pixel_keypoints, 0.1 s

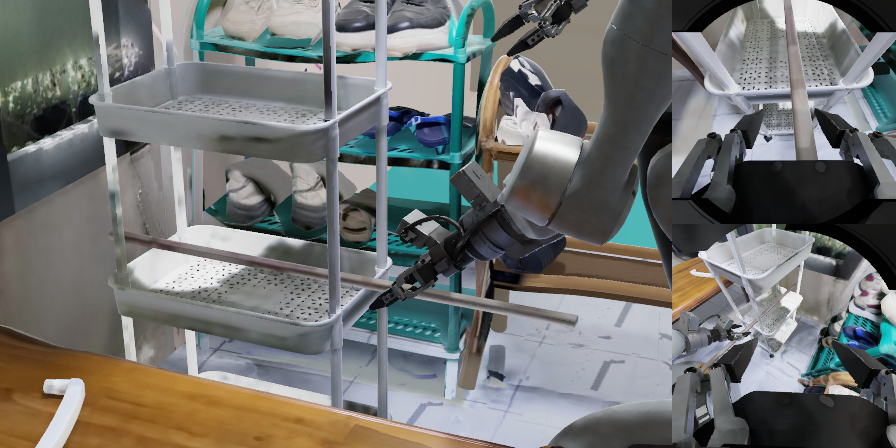R 256 -275 1693, -80 59 15, -11 -38 92, 98. L 71 106 1576, -66 48 58, 47 -33 82, 72. Camera 736, 0 -93 -37

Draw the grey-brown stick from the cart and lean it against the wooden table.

L609552501562591499537626502
